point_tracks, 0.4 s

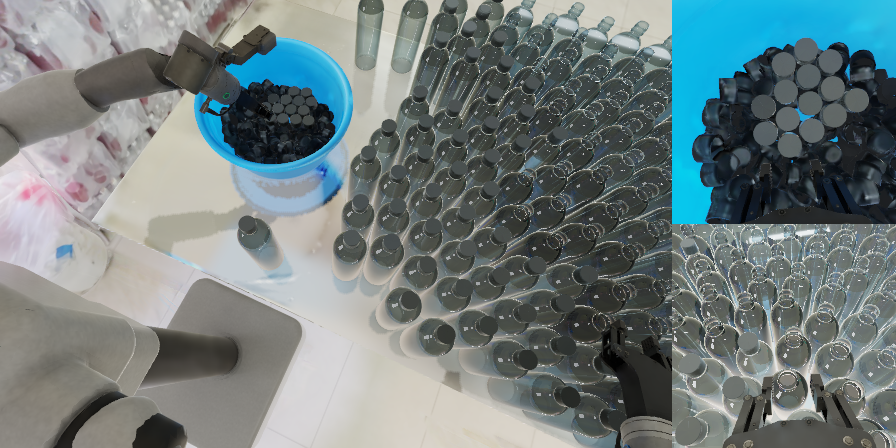R 399 152 486, 44 -49 75, 85 49 -18, 36. L -170 -257 822, 25 -2 97, 81 55 -20, 38. Camera 788, 0 -34 -94
0: (653.8, 417.5, 0.396)
1: (613.8, 326.2, 0.491)
2: (655.5, 349.1, 0.481)
10: (233.0, 92.5, 0.706)
11: (270.6, 116.5, 0.816)
12: (251.0, 104.0, 0.828)

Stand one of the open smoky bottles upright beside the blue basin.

0: (633.0, 402.2, 0.429)
1: (599.3, 319.5, 0.524)
2: (637.6, 340.5, 0.514)
10: (237.4, 100.0, 0.728)
11: (273.1, 122.2, 0.839)
12: (254.5, 110.1, 0.850)
